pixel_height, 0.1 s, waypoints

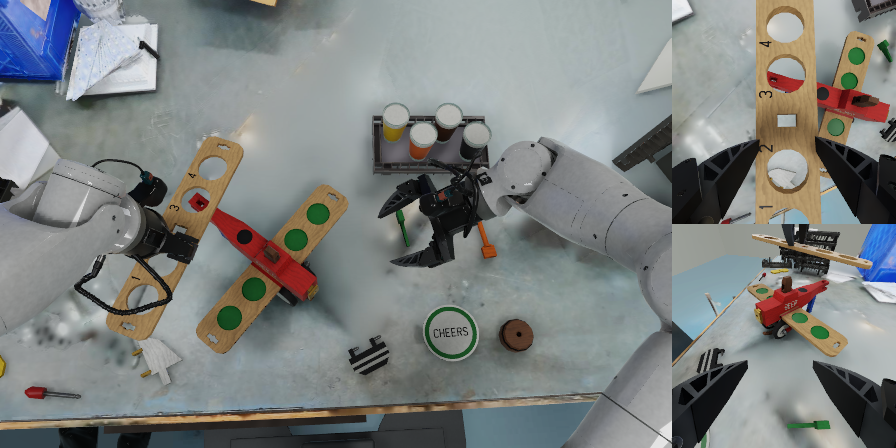R 102 892 303, -77 61 -18, -22 0 97, 82. L -261 823 267, 10 98 17, 94 -4 -35, 74. Camera 1026, 0 94 34, 100 0 0

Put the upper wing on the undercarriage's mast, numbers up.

R395237133500500500501 L174246217501505503459
